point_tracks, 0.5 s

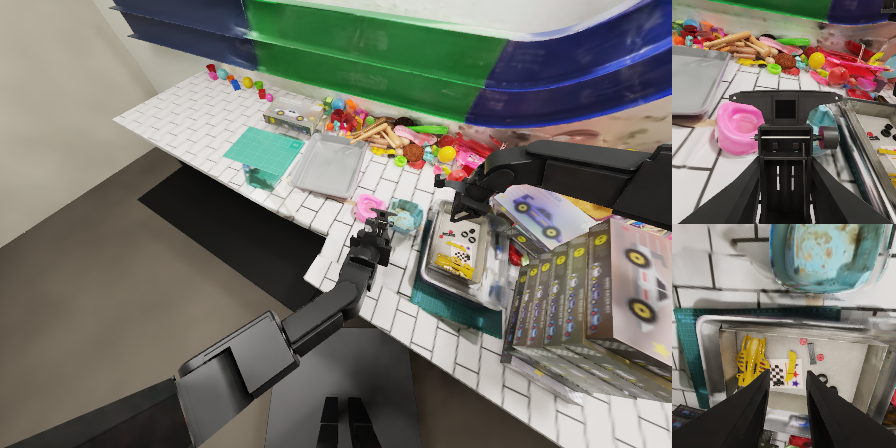R 333 -24 593, -12 56 82, 40 -73 56, 29. L 119 17 585, 43 -59 68, 90 25 -34, 35. Base. Camera 645, 0 -50 -87
0: (484.8, 184.8, 0.495)
1: (454.2, 221.6, 0.580)
2: (455.7, 209.3, 0.607)
10: (364.6, 261.4, 0.503)
11: (389.0, 233.0, 0.575)
12: (369.6, 227.7, 0.594)
base: (0.000, 0.000, 0.000)

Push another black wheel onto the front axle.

0: (508.4, 191.5, 0.534)
1: (483.8, 223.8, 0.626)
2: (483.1, 210.3, 0.649)
10: (365.9, 262.8, 0.503)
11: (382.5, 235.1, 0.589)
12: (378.2, 229.9, 0.585)
base: (0.000, 0.000, -0.001)
